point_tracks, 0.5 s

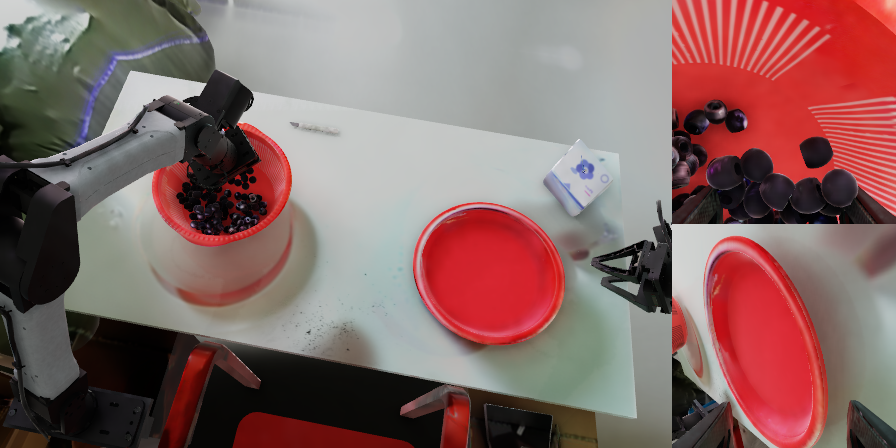R 434 77 820, -69 -6 72, 55 60 58, 56. L -181 -99 915, 8 12 99, 85 -53 0, 57. Camera 857, 2 -43 -90
0: (695.7, 282.9, 0.734)
1: (600.3, 258.7, 0.798)
2: (611.8, 284.7, 0.842)
10: (214.1, 151.2, 0.797)
11: (253.3, 157.5, 0.915)
12: (216.9, 180.0, 0.916)

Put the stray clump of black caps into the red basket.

0: (695.8, 282.9, 0.734)
1: (600.3, 258.4, 0.797)
2: (611.9, 284.8, 0.842)
10: (218.0, 161.2, 0.816)
11: (253.1, 170.3, 0.936)
12: (219.2, 189.9, 0.933)
